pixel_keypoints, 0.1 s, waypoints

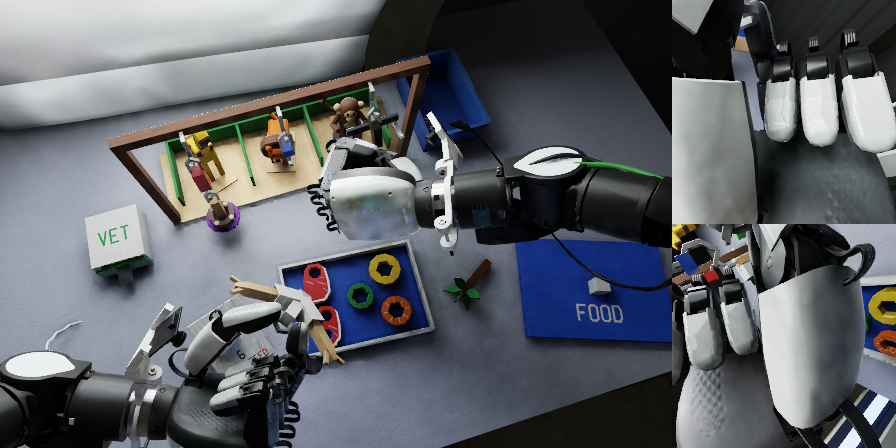R 26 -78 597, -20 -35 91, 96 -27 11, 9, tips 24 90 77, 27 58 83, 23 74 8, 41 72 -2, 58 70 -13. L -48 90 445, 57 -76 32, 80 61 2, 14, tips 35 -91 67, 36 -55 75, 15 -76 6, 30 -74 -6, 46 -72 -18. Camera 636, 0 -37 -93

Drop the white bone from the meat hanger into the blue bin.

R550437463514411476530405474 L367815498459654499441635500t500500500i500500500
